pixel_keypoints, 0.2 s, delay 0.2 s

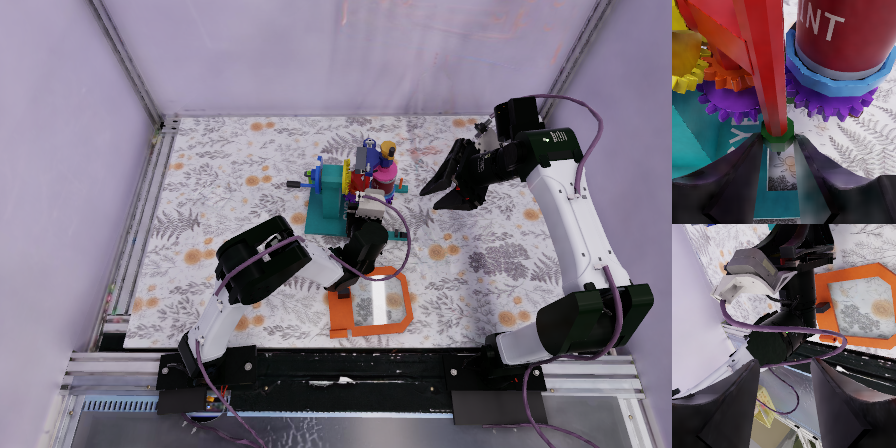R 188 -55 820, -57 12 82, 71 57 41, 41. L 70 -33 1059, 9 -76 64, 99 10 -2, 22. Camera 965, -1 -51 -86

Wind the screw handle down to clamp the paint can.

R634430521579434529600444528 L525537500532480500523480500
